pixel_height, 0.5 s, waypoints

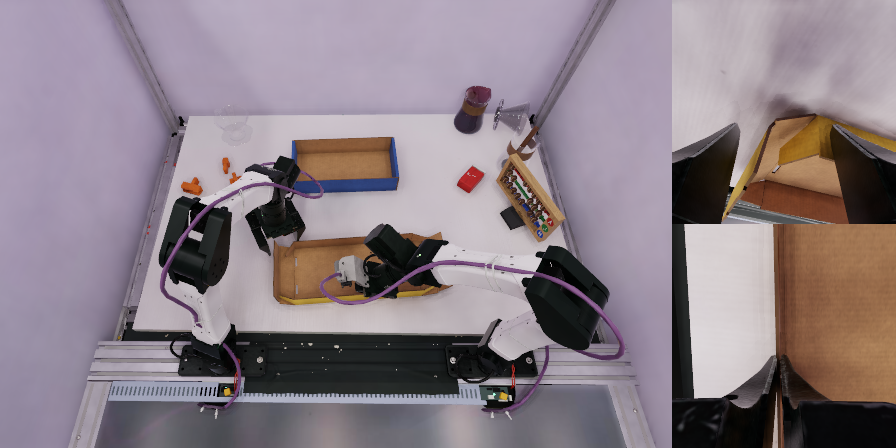R 61 921 327, -58 81 -3, -6 -1 100, 3. L -162 933 469, -10 99 6, 89 6 46, 73. Camera 966, -2 87 49, 100 2 0

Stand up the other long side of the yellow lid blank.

R369290039503507498497 L283249039496498500500
